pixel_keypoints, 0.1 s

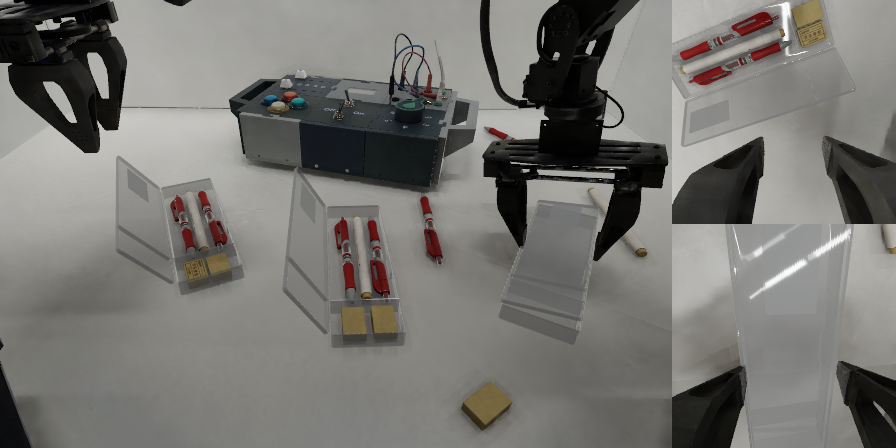R 240 19 432, 18 86 48, 83 13 -54, 66. L -221 -94 364, 0 80 60, 4 60 -80, 40. Camera 312, 0 -81 -59

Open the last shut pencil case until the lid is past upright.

R693351539673510505750506506 L200126500245365506272330496
